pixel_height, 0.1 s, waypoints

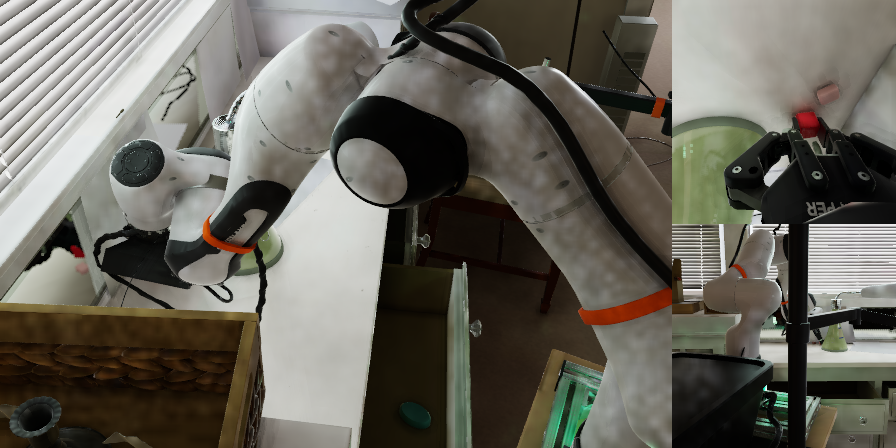R -289 745 855, -11 88 47, -98 -18 11, 28. Camera 766, 0 62 78, 100 0 0

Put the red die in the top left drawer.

R171256020499498501472
